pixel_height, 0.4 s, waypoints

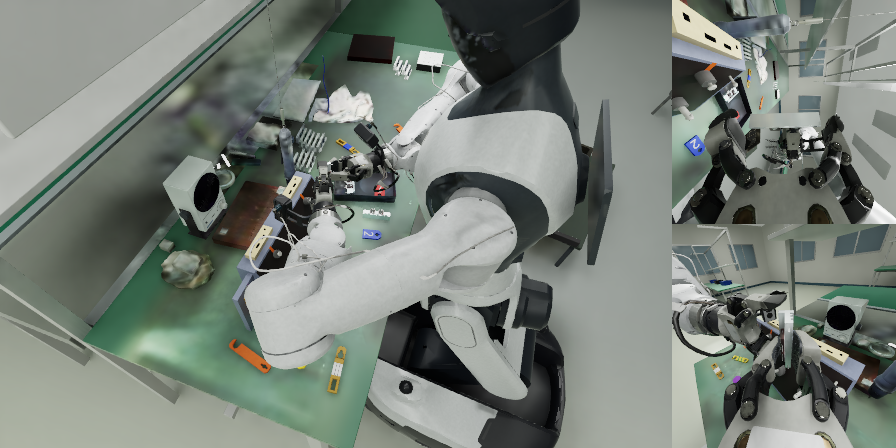R -17 688 708, -89 -9 -44, -45 10 89, 16. L -39 699 695, -8 12 99, 4 -99 12, 108. Camera 995, 0 79 62, 100 0 0

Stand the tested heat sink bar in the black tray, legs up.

R329173309500500500484 L322185296500500500500
